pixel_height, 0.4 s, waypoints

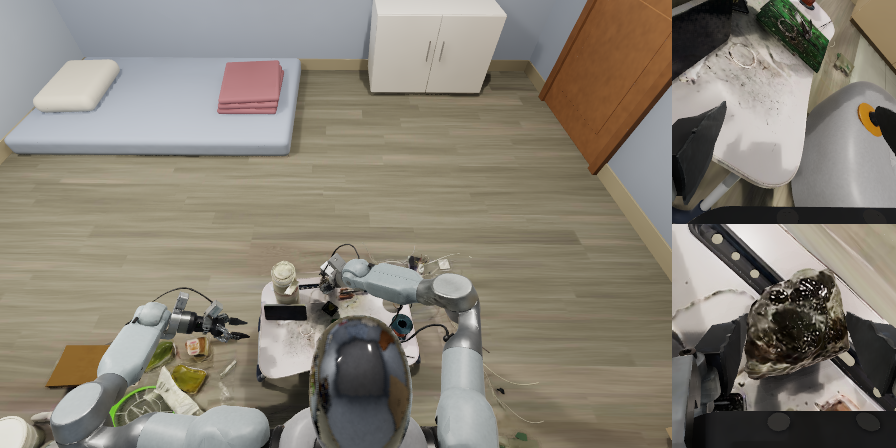R -37 1245 685, -38 86 34, 66 -1 75, 61. L -295 1118 439, 89 46 5, 34 -58 -74, 91. Camera 1277, 0 78 63, 100 0 0

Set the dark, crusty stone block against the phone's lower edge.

R324294062500504501460 L248330159500500500501
